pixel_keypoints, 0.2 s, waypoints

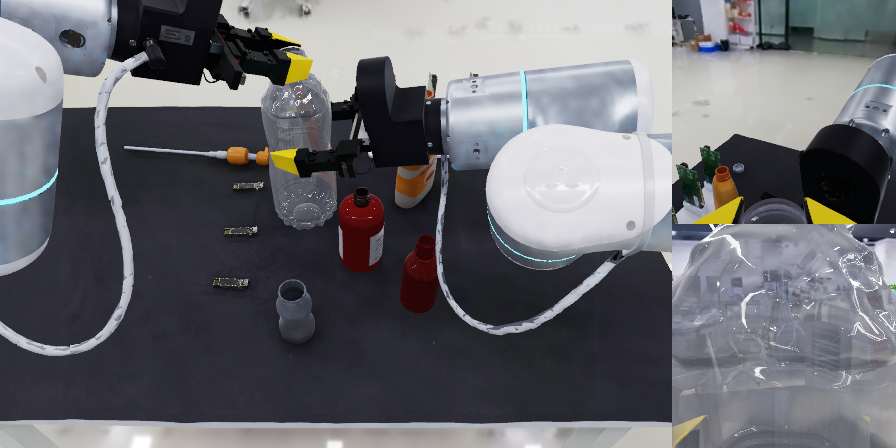R -54 -102 633, -96 3 29, 18 -73 66, 72. L -46 -172 555, 83 -1 56, 42 68 -61, 28. Camera 689, -2 -67 -75

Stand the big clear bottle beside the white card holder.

R553362500445417493465335506 L345227499461265515454251484
